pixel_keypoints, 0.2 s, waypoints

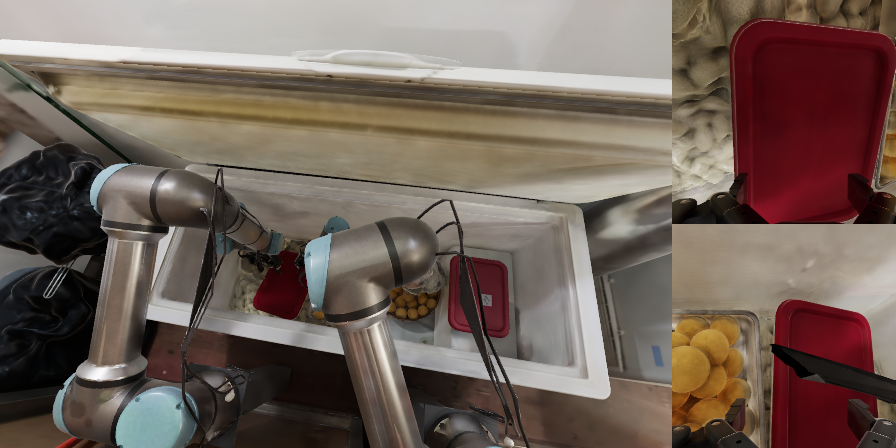R -99 198 1142, -34 61 72, -90 -42 -7, 88. L -262 195 1214, 29 80 53, 87 1 -49, 87. Camera 1456, -7 -37 -92

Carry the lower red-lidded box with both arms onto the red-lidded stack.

R480555515483588513457571513 L421539508446574501425571509
